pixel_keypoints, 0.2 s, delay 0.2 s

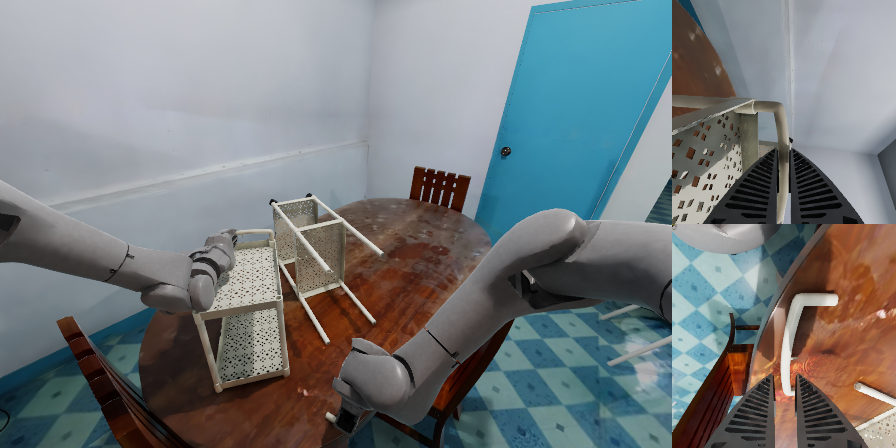R 76 413 701, 11 54 84, -88 -33 33, 27. L -318 34 839, -8 -30 95, -6 -95 -31, 14. Base. Camera 729, 1 -89 -45

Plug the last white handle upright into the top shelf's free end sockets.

R528734506539746504520729507 L386539500397512502399521497
